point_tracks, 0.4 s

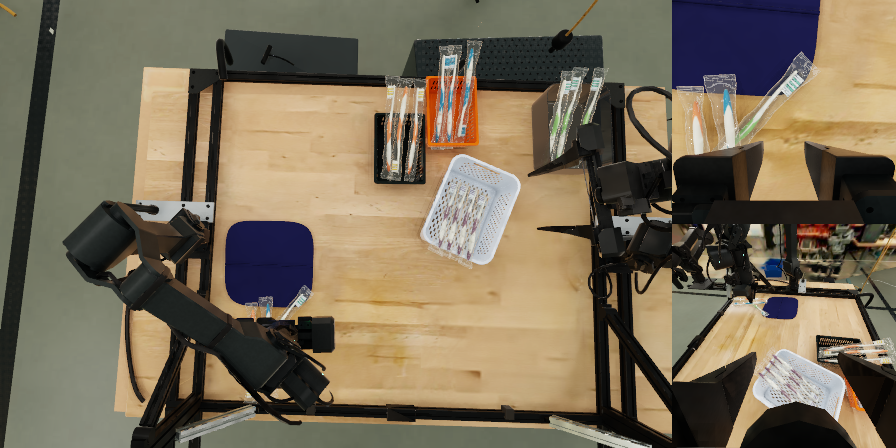R 312 -35 591, -85 16 51, -12 -99 11, 79. L -90 205 773, 7 8 99, 100 -4 -7, 34. Camera 873, 0 -10 -100
0: (638.6, 184.3, 0.530)
1: (546.5, 233.0, 0.586)
2: (535.1, 169.2, 0.597)
10: (277.4, 339.9, 0.654)
11: (304.3, 326.4, 0.771)
12: (277.4, 327.0, 0.775)

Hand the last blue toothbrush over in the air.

0: (638.6, 184.4, 0.530)
1: (546.5, 233.1, 0.586)
2: (535.1, 169.2, 0.597)
10: (255.6, 380.8, 0.666)
11: (281.1, 361.9, 0.785)
12: (254.1, 363.6, 0.785)
